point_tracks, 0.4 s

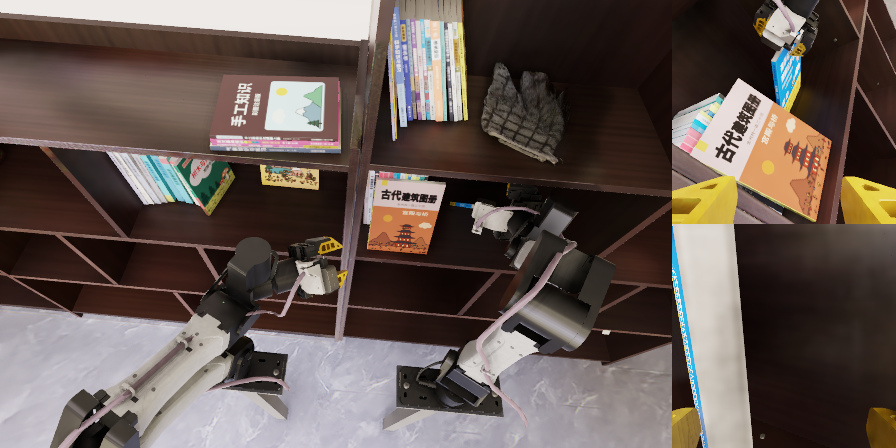R 401 -52 925, 3 -54 84, 7 -84 -55, 71. L 5 70 762, 90 -23 37, 20 97 10, 44. Camera 950, 2 -51 -86
0: (526.4, 230.6, 0.824)
1: (501.2, 218.4, 0.950)
2: (513.1, 184.7, 0.900)
10: (279.4, 277.2, 0.717)
11: (342.0, 276.0, 0.765)
12: (335.2, 243.9, 0.758)

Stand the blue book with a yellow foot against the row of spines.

0: (527.4, 228.3, 0.826)
1: (508.4, 203.6, 0.941)
2: (524.0, 174.2, 0.872)
10: (279.4, 277.2, 0.717)
11: (342.0, 275.9, 0.765)
12: (335.2, 243.9, 0.758)
